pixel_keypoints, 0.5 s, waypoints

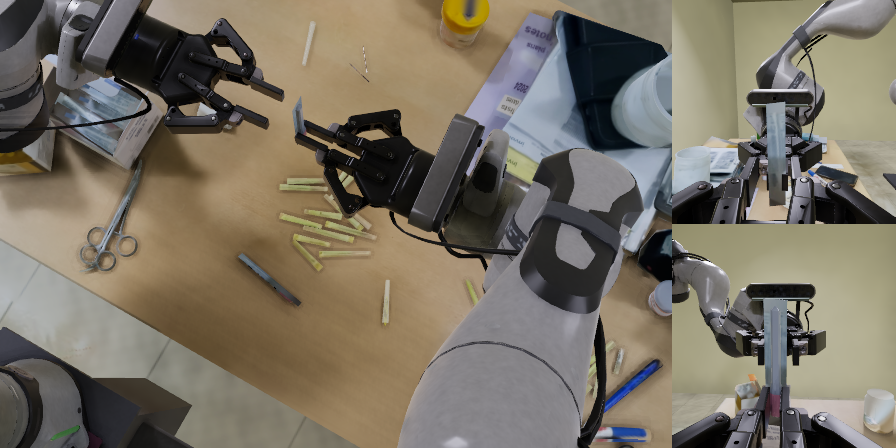R -28 -98 841, -90 -43 8, 43 -88 19, 12. L -76 -127 816, 90 42 -9, -43 89 -18, 31. Camera 1095, 0 -20 -98

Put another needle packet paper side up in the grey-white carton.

R573438500470381501479358499 L361279495449381497471315498
